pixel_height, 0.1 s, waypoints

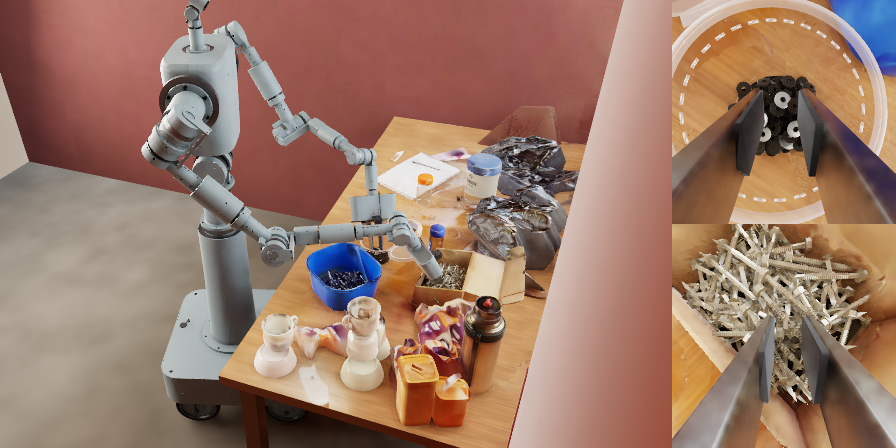R 316 1230 1490, 46 87 19, 38 0 -93, 20. L 138 1243 1686, 8 87 -49, -97 -4 -22, 27. Base. Camera 1294, 0 56 83, 100 0 0

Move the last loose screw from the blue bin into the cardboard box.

R436279064501500499499 L376246051499499501499 B500500499
